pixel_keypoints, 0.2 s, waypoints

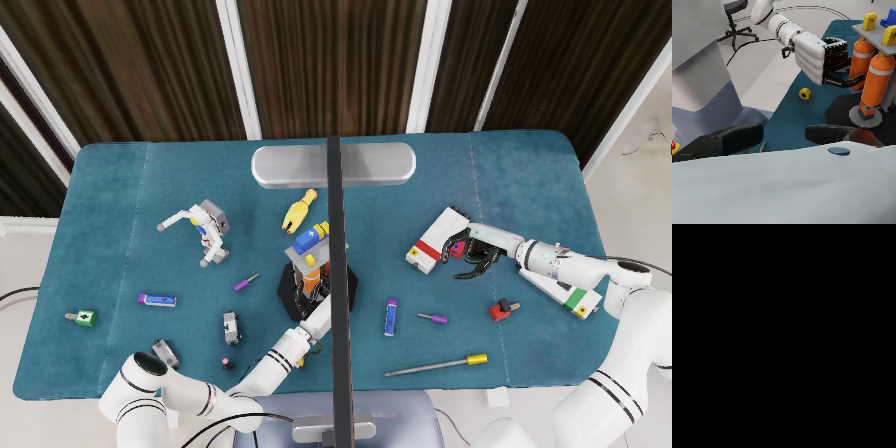R 227 89 1075, -81 57 11, -43 -72 55, 33, tips -10 97 122, -26 123 149, -24 69 86, -40 74 74, -55 78 62. L -53 123 1190, -34 -64 69, 94 -30 18, 36, tips -12 93 123, 3 126 151, 10 72 83, 28 75 80, 45 79 71. Camera 1238, -1 -49 -87

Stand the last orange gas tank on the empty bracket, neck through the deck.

R665515500622584498606550501t500500500 L494646500480582497472586503t500500500
